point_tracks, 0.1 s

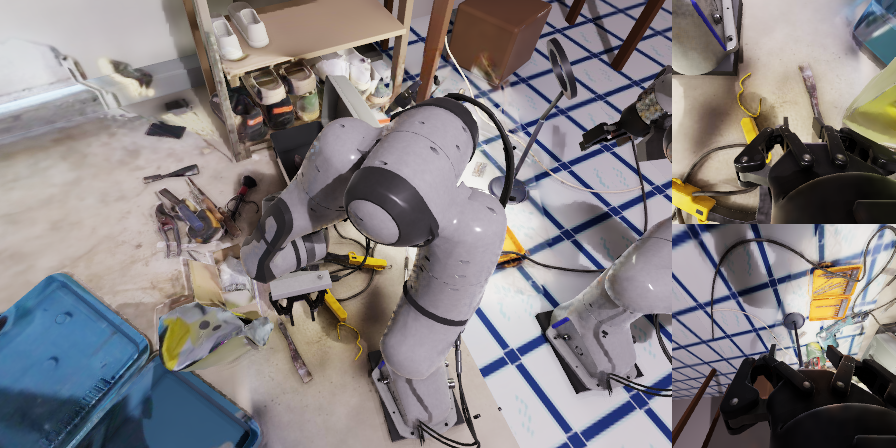R 617 -184 990, -7 24 97, -99 14 -10, 88. L -85 238 1065, 11 87 48, -97 19 -13, 49. Camera 1056, 0 -58 -81
0: (638.5, 121.0, 0.874)
1: (620.9, 142.9, 0.996)
2: (578.2, 148.3, 0.984)
10: (295.0, 280.0, 1.008)
11: (289.0, 321.6, 1.061)
12: (315.7, 315.5, 1.070)

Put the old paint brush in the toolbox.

0: (638.5, 121.1, 0.874)
1: (620.9, 142.9, 0.996)
2: (578.1, 148.4, 0.985)
10: (293.9, 282.0, 1.013)
11: (279.1, 325.3, 1.061)
12: (321.8, 317.3, 1.073)
